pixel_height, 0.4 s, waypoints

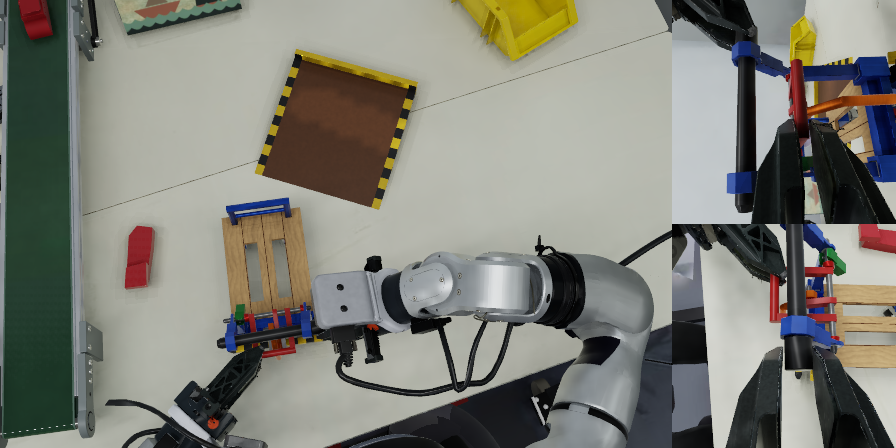R -13 779 164, -71 70 -10, -17 -3 98, 15. L -88 813 137, 64 3 77, 0 100 -5, 7. Camera 947, 0 94 34, 100 0 0

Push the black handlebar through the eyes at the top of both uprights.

R322325167500501500485 L255356135500500500493
